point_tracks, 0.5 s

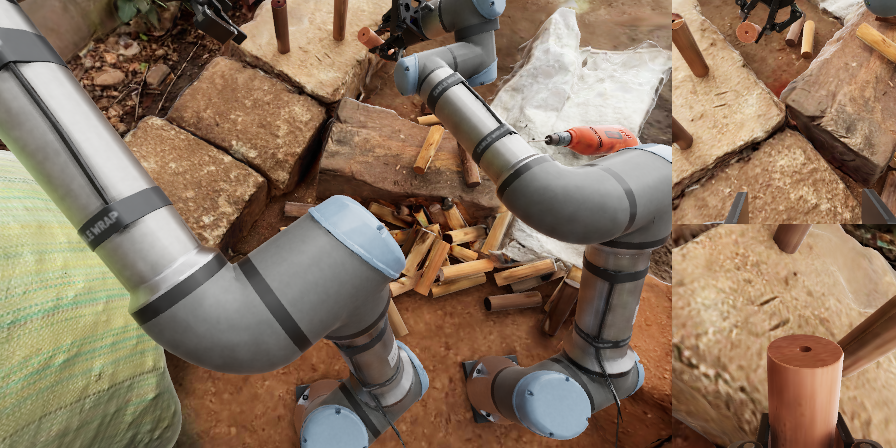R 100 -473 900, -65 -11 75, 6 -99 -10, 37. L -173 -339 582, 43 4 90, 42 88 -24, 67. Camera 924, 7 -30 -95
0: (411.7, 27.9, 0.810)
1: (373.6, 53.9, 0.903)
2: (375.0, 31.2, 0.898)
10: (172.1, -26.0, 0.474)
11: (242.6, 42.4, 0.572)
12: (224.5, 4.1, 0.593)

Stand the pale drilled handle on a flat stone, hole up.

0: (368.3, 29.4, 0.791)
1: (319.9, 28.1, 0.827)
2: (323.2, 22.6, 0.834)
10: (172.1, -26.1, 0.474)
11: (242.7, 42.4, 0.572)
12: (224.7, 4.2, 0.593)
